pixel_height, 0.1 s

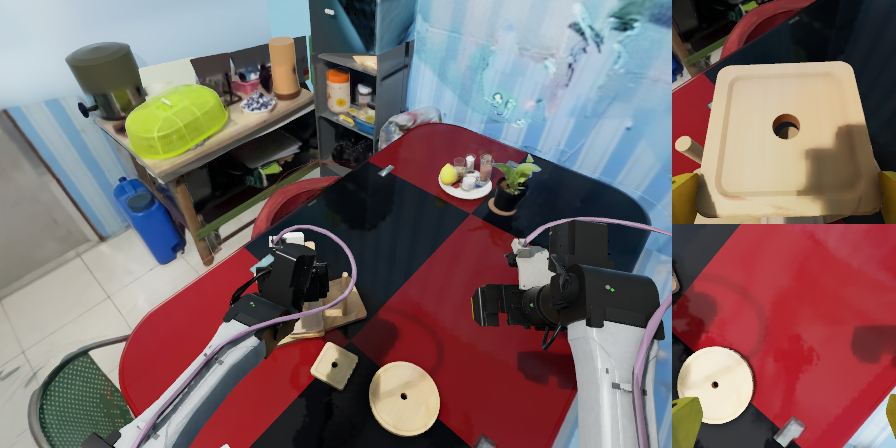R 287 552 315, -1 89 46, 100 2 -3, 94. L -104 607 444, -4 57 82, 100 0 5, 85. Camera 852, -2 72 69, 100 3 0

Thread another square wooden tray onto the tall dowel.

R513310299 L295272242499500500459
